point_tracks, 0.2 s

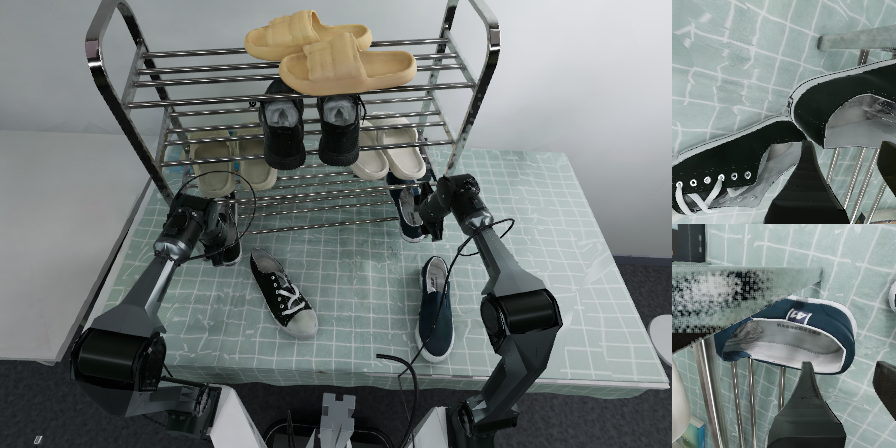R 216 -11 907, -9 27 96, 16 95 -25, 48. L -270 42 843, -9 28 95, -22 -94 26, 50. Camera 907, 3 -57 -82
0: (439.0, 204.4, 0.792)
1: (418.6, 207.1, 0.916)
2: (424.7, 232.6, 0.899)
10: (207.9, 227.9, 0.728)
11: (218.5, 227.8, 0.852)
12: (222.6, 256.4, 0.834)

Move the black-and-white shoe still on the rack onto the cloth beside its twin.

0: (438.9, 204.5, 0.792)
1: (418.7, 207.1, 0.916)
2: (424.7, 232.8, 0.898)
10: (209.0, 229.8, 0.734)
11: (219.1, 230.6, 0.858)
12: (222.8, 258.9, 0.838)
